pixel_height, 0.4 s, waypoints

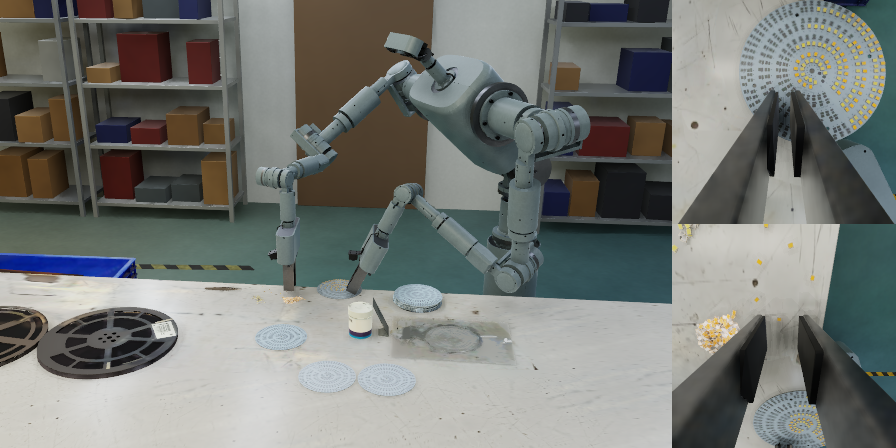R -130 819 1752, 0 100 0, 8 0 100, 25. L 47 824 1738, -43 90 2, 6 0 100, 9. Camera 843, 0 34 94, 100 0 0

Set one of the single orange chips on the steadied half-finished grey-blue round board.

R290285022501500501495 L353287019500500500499
